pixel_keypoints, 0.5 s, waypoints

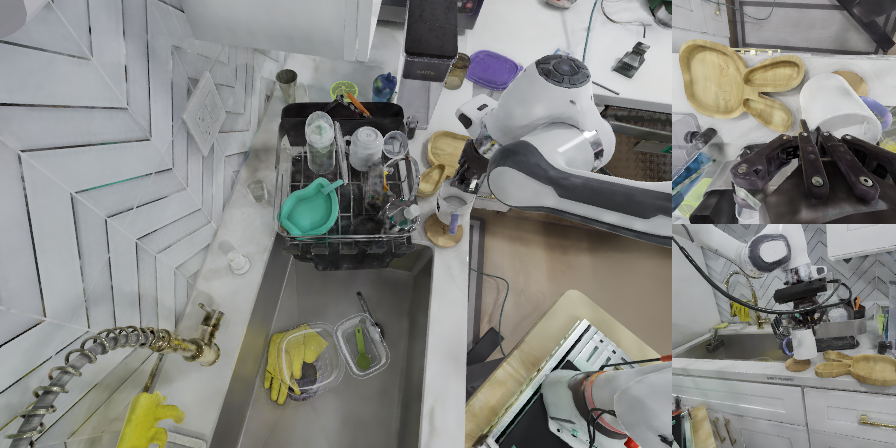R 281 -99 766, -7 31 95, -18 93 -32, 8. Camera 765, 0 -45 -89

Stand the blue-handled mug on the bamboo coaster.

R662407491624444482624454482
